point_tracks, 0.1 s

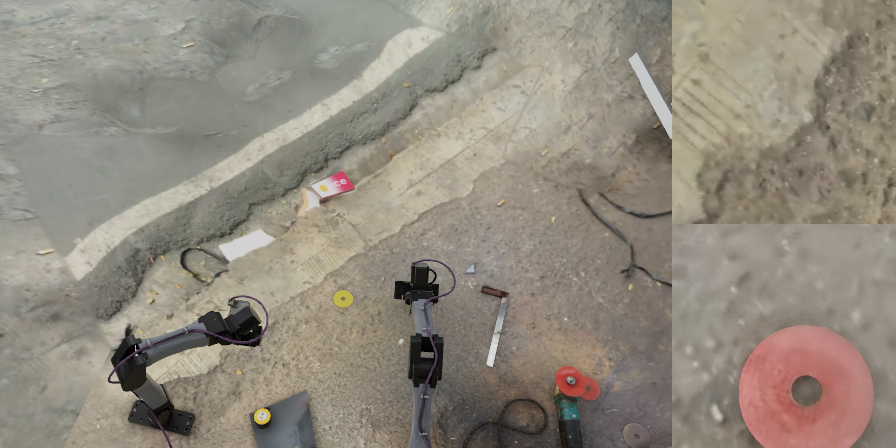R 275 225 2253, 7 -4 100, 100 6 -6, 93. L -298 333 2030, 6 10 99, 99 12 -8, 92. Camera 1995, 0 -59 -81
0: (417.9, 294.3, 2.134)
1: (399.5, 288.1, 2.257)
2: (432.2, 290.3, 2.250)
10: (231.4, 333.9, 1.911)
11: (257.7, 333.7, 2.026)
12: (222.4, 328.9, 2.034)

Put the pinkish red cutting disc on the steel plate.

0: (421.5, 293.0, 2.137)
1: (402.6, 287.7, 2.260)
2: (435.5, 289.6, 2.253)
10: (231.3, 334.0, 1.911)
11: (257.8, 333.8, 2.026)
12: (222.3, 328.9, 2.035)
